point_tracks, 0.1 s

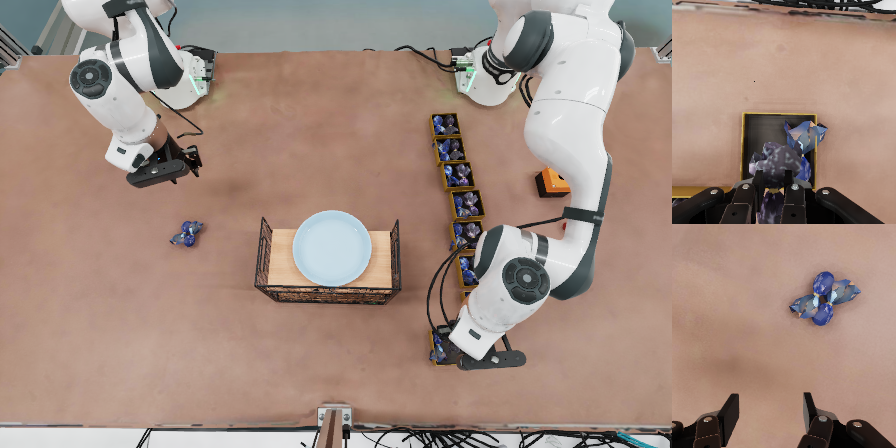R -400 -127 890, 2 35 94, -95 31 -9, 57. L 287 274 801, -1 55 84, -100 5 -4, 20. Camera 934, -2 -35 -94
0: (162.1, 151.2, 0.778)
1: (199.4, 171.9, 0.894)
2: (170.6, 180.5, 0.887)
10: (474.2, 324.3, 0.700)
11: (448.4, 339.7, 0.800)
12: (464.8, 338.6, 0.801)

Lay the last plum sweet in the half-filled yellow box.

0: (162.1, 151.2, 0.778)
1: (199.4, 171.9, 0.894)
2: (170.7, 180.5, 0.887)
10: (474.2, 331.6, 0.704)
11: (454.7, 347.9, 0.802)
12: (463.1, 347.6, 0.801)
